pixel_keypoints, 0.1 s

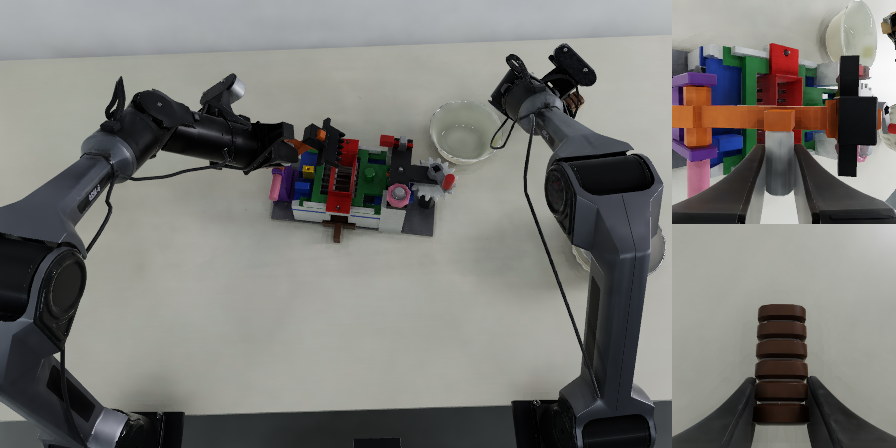R 392 -202 930, 59 -6 80, 50 81 -31, 28. L -75 -102 774, 67 8 74, 74 -18 -65, 15. Camera 830, -2 -40 -92

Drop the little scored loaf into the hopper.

R697325506711326503725352504 L383374500455396506445401494
